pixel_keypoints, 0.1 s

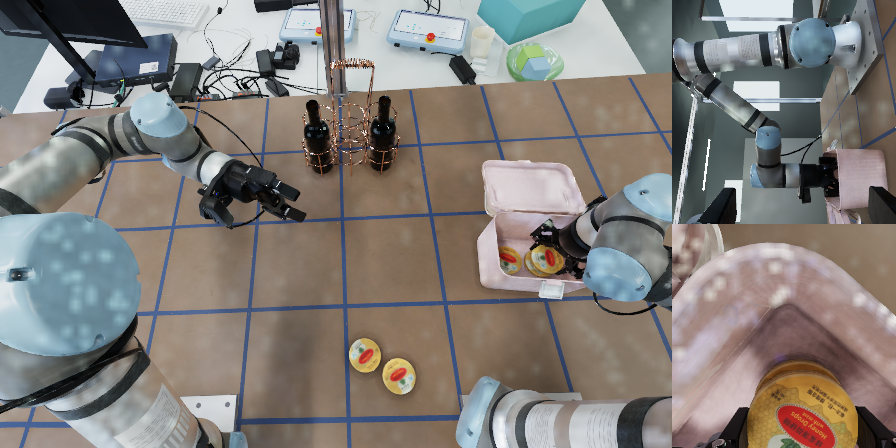R 508 85 752, 6 41 91, 57 74 -37, 72. L -66 -30 605, 89 39 -23, 5 41 91, 88. Camera 789, -5 -41 -91

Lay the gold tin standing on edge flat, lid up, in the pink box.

R739528507698542496716566516 L415444500470494496462458505
